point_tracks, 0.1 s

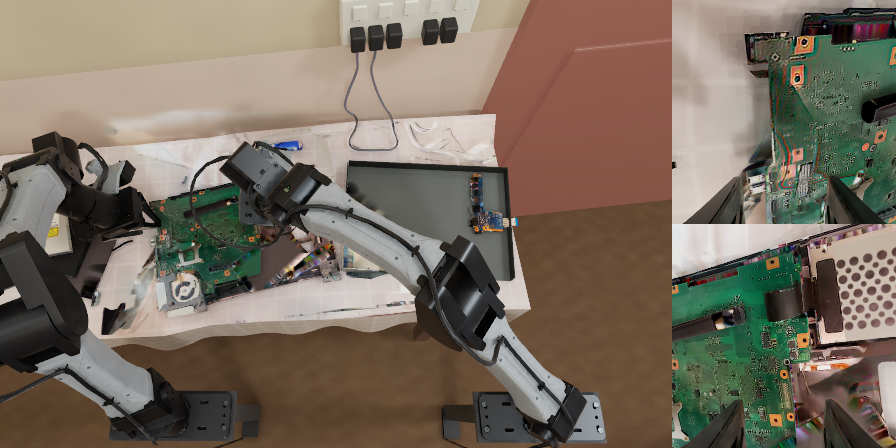R -134 -29 873, -33 4 94, 94 4 33, 39. L -354 2 896, 35 25 90, 91 -31 -27, 40. Camera 889, -3 -36 -93
0: (276.2, 203.0, 0.760)
1: (245.3, 207.3, 0.863)
2: (277.8, 208.8, 0.883)
10: (93.4, 206.7, 0.788)
11: (158.7, 220.3, 0.888)
12: (132.6, 230.1, 0.904)

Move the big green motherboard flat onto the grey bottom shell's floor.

0: (272.8, 208.1, 0.770)
1: (242.5, 212.8, 0.873)
2: (274.7, 213.9, 0.893)
10: (93.6, 207.6, 0.788)
11: (159.1, 222.0, 0.886)
12: (133.3, 231.9, 0.903)
